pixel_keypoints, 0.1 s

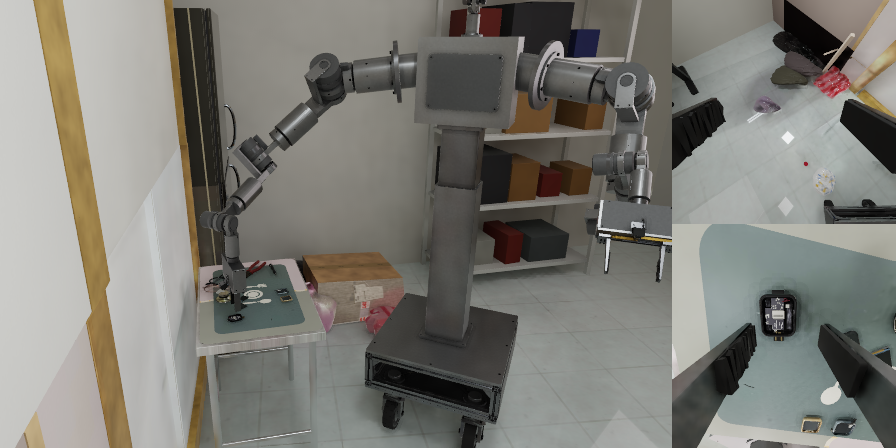R -352 281 1776, -1 94 33, -41 -31 86, 51. L 668 107 1142, -30 88 -37, -90 -14 41, 96. Base. Camera 930, 0 -94 -34

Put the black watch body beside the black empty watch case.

R398574496403628494397612499 L798501500767564499822577501 B500500500
